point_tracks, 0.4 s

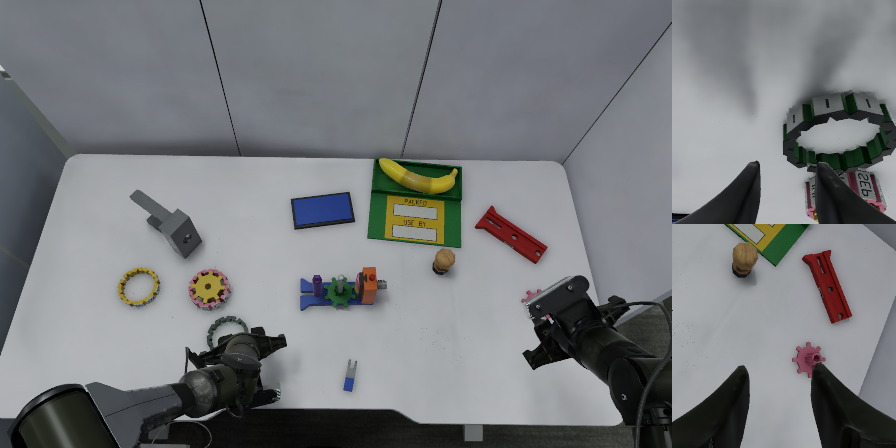R 315 132 713, -4 -16 99, 83 -55 -6, 33. L -169 214 897, -13 -4 99, -97 19 -12, 30. Camera 952, 2 -46 -89
0: (594.8, 346.5, 0.594)
1: (533.1, 322.6, 0.714)
2: (563.9, 303.0, 0.711)
10: (241.1, 359.2, 0.778)
11: (231.6, 341.8, 0.894)
12: (258.5, 335.9, 0.900)

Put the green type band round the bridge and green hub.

0: (595.1, 346.3, 0.594)
1: (533.3, 322.4, 0.714)
2: (564.1, 302.9, 0.711)
10: (241.3, 354.1, 0.803)
11: (232.1, 337.9, 0.919)
12: (258.4, 332.0, 0.925)
